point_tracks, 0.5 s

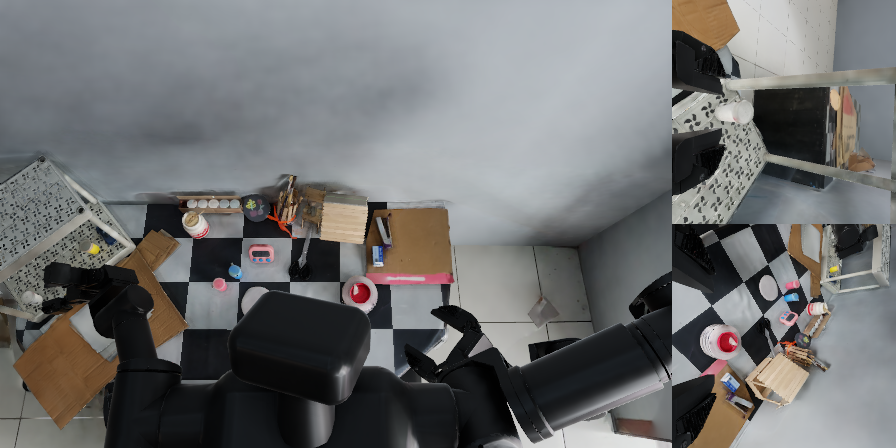R 168 216 1020, -63 -31 71, 64 -73 25, 82. L -741 181 1238, -90 22 39, -9 -94 32, 37. Camera 1322, -1 -33 -95
0: (462.0, 354.9, 0.935)
1: (401.0, 345.5, 1.007)
2: (430.0, 307.6, 1.033)
10: (79.3, 286.8, 1.191)
11: (48.2, 283.7, 1.247)
12: (45.9, 305.7, 1.229)

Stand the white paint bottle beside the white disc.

0: (462.0, 355.0, 0.935)
1: (401.0, 345.6, 1.008)
2: (430.0, 307.7, 1.033)
10: (73.6, 289.2, 1.217)
11: (40.1, 285.8, 1.265)
12: (38.0, 307.3, 1.247)
